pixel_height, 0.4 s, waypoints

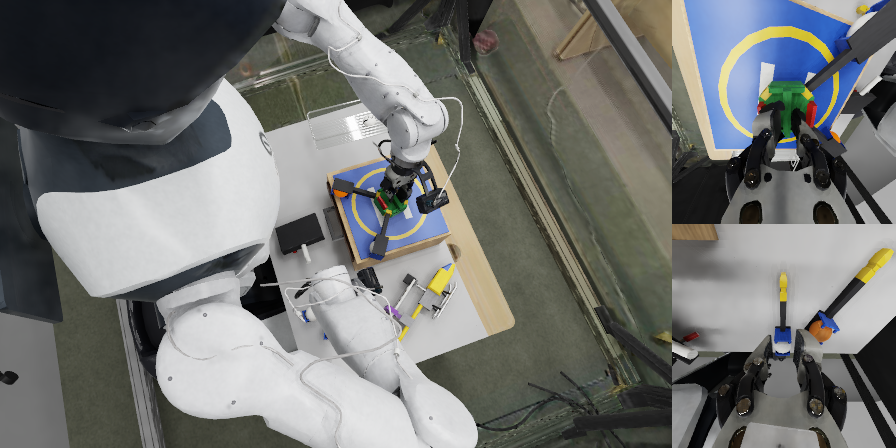R -11 1001 53, -2 100 -3, 36 -2 -93, 30. L 144 889 319, -6 96 -27, -85 -19 -49, 10. Camera 1072, 0 96 27, 100 0 0

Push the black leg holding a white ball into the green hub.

R332307016500502500501 L394196183500500500490
